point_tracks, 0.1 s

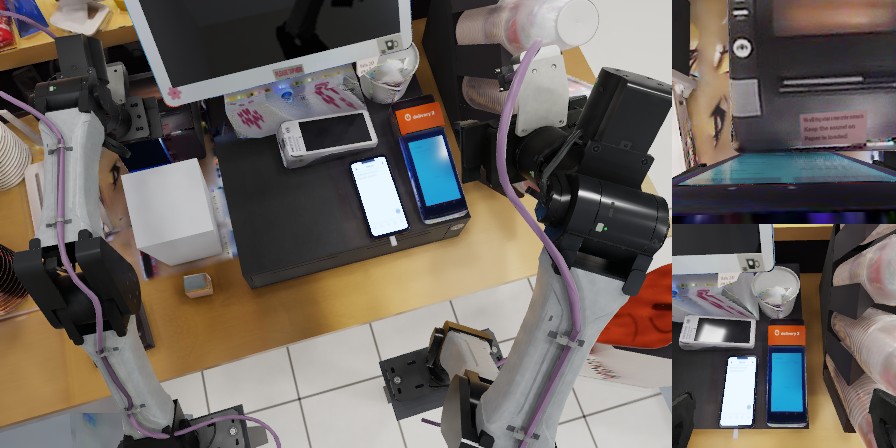R 189 -120 611, -21 -51 84, 96 -25 9, 89. L -359 -163 913, -8 -2 100, 97 -21 8, 82. Camera 963, 0 -35 -94
0: (555.2, 163.5, 0.511)
1: (453.7, 132.2, 0.606)
2: (540.8, 110.9, 0.616)
10: (105.8, 118.2, 0.794)
11: (159.4, 124.5, 0.917)
12: (100.5, 136.2, 0.909)

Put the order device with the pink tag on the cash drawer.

0: (565.2, 182.9, 0.480)
1: (453.1, 144.5, 0.571)
2: (544.4, 118.1, 0.583)
10: (105.8, 118.2, 0.794)
11: (147.8, 126.8, 0.915)
12: (112.3, 133.9, 0.911)
